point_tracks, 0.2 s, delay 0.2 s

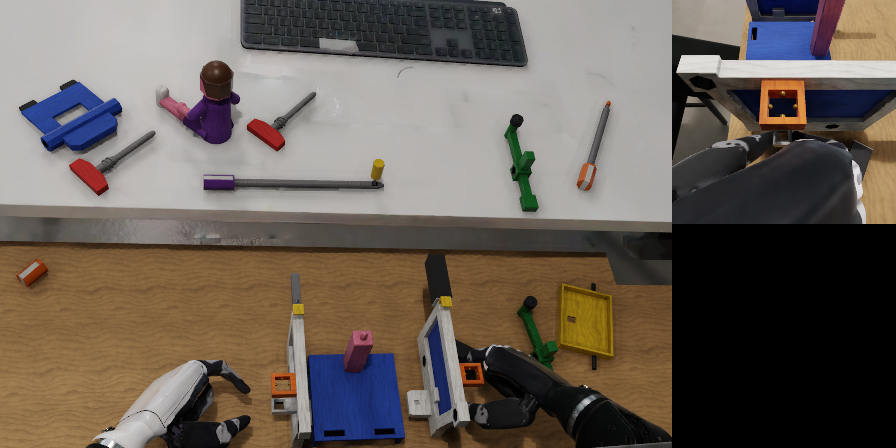R 139 199 864, -81 37 45, -6 -83 56, 15, tips -22 94 166, -22 133 173, -27 102 120, -46 104 116, -64 103 111. L -99 198 813, 79 25 56, -12 -83 55, 26, tips -6 91 164, -5 139 175, 7 99 121, 26 105 118, 44 109 116. Camera 713, 14 -57 -81
0: (552.4, 365.8, 0.810)
1: (457.6, 409.2, 0.855)
2: (453.0, 380.3, 0.874)
3: (-0.022, 0.094, 0.166)
4: (-0.022, 0.133, 0.173)
5: (-0.027, 0.102, 0.120)
6: (-0.046, 0.104, 0.116)
7: (-0.064, 0.103, 0.111)
10: (143.4, 391.0, 0.746)
11: (244.5, 384.9, 0.825)
12: (246.9, 425.3, 0.800)
13: (-0.006, 0.091, 0.164)
14: (-0.005, 0.139, 0.175)
15: (0.007, 0.099, 0.121)
16: (0.026, 0.105, 0.118)
17: (0.044, 0.109, 0.116)

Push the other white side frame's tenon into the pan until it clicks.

0: (540.4, 369.3, 0.810)
1: (446.3, 406.9, 0.860)
2: (443.7, 390.5, 0.871)
10: (143.4, 391.2, 0.746)
11: (244.3, 382.7, 0.827)
12: (247.0, 428.0, 0.799)
13: (-0.006, 0.092, 0.164)
14: (-0.005, 0.138, 0.175)
